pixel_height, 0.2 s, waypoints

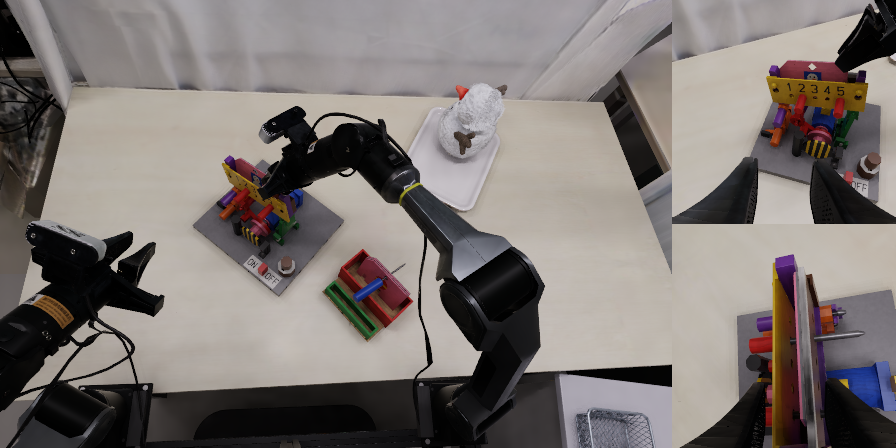R -38 654 384, -55 81 20, 63 24 74, 31. L -212 552 204, 31 54 78, 92 3 -38, 28. Camera 859, 10 91 41, 99 -11 0

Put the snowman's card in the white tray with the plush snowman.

R274176199503501499501 L136247307
